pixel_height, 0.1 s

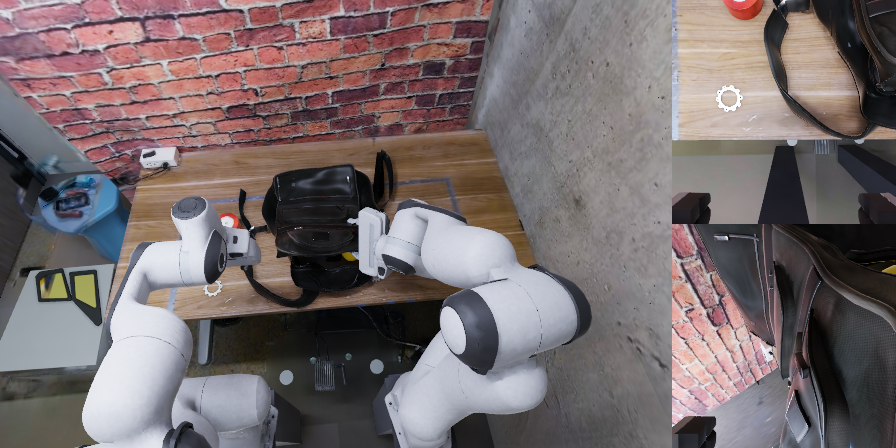R 24 986 540, -79 35 51, 1 83 -55, 78. L -312 914 410, 0 100 -2, 100 0 7, 78. Camera 1222, -2 86 51, 100 2 0

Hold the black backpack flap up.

R355219286489494506500
